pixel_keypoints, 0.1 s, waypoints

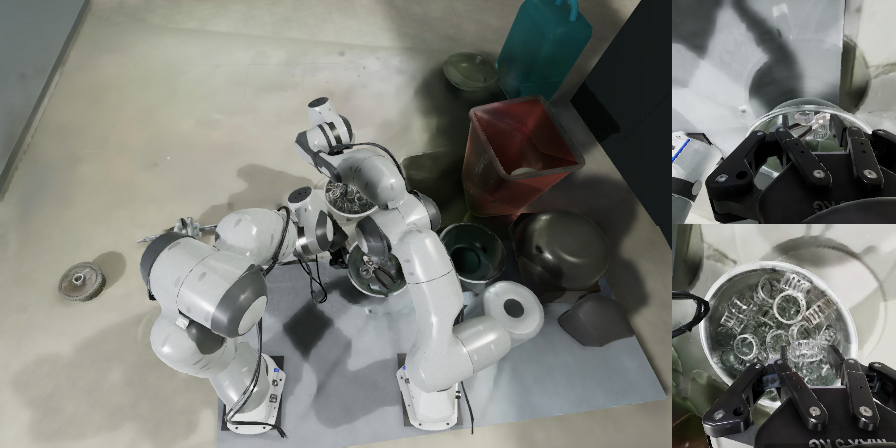R 19 -172 1397, 21 61 76, -58 -55 60, 49. L 31 117 1203, 37 57 74, 9 -81 58, 50. Camera 1217, 0 -50 -87

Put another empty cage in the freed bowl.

R499400502510441505501430500 L486525503501542501500566505
